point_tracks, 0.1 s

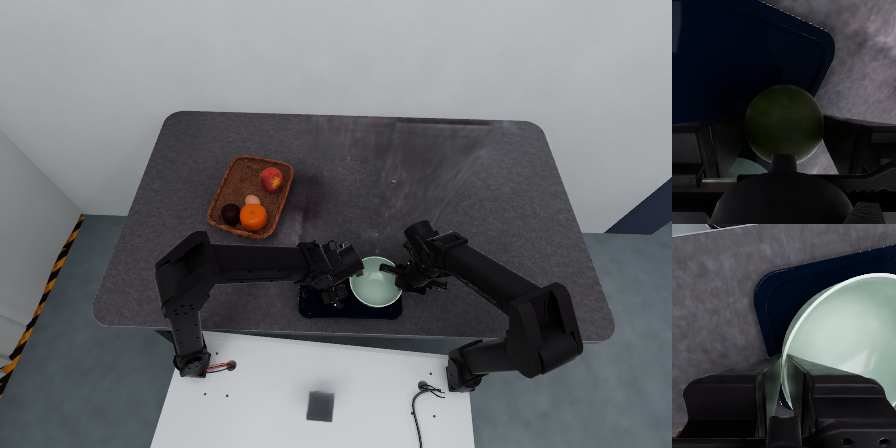R 165 164 952, -27 48 84, -94 -32 -12, 5. L -21 128 969, 6 10 99, -35 -93 12, 62. Camera 946, 1 -53 -85
0: (422.4, 270.8, 0.852)
1: (405.1, 289.7, 0.954)
2: (396.2, 286.9, 0.951)
10: (323.8, 274.7, 0.850)
11: (322.4, 258.4, 0.974)
12: (333.6, 288.3, 0.965)

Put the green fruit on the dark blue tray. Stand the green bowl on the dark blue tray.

0: (422.4, 270.8, 0.852)
1: (404.2, 289.4, 0.953)
2: (397.1, 287.1, 0.951)
10: (324.3, 275.8, 0.855)
11: (323.1, 260.0, 0.978)
12: (333.2, 285.9, 0.971)
